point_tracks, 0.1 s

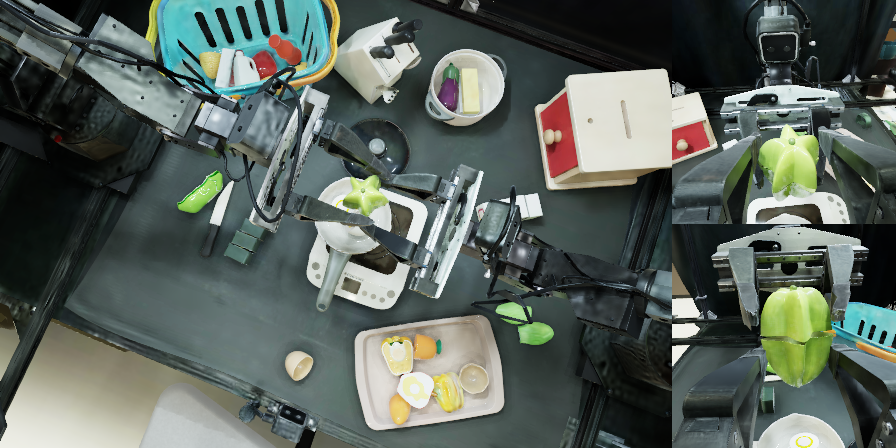R 39 -26 490, -93 -37 -2, 37 -92 14, 42. L 38 -29 455, 92 38 2, -38 92 -13, 45. Camera 706, 1 -15 -99
0: (467.1, 240.7, 0.492)
1: (360.0, 226.6, 0.486)
2: (379.6, 176.6, 0.494)
10: (266.9, 152.7, 0.452)
11: (360.8, 224.6, 0.450)
12: (383.3, 169.0, 0.459)

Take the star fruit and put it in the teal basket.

0: (467.1, 240.7, 0.492)
1: (366.6, 209.9, 0.488)
2: (373.2, 193.0, 0.491)
10: (266.9, 152.7, 0.452)
11: (361.5, 223.0, 0.451)
12: (382.6, 170.5, 0.459)
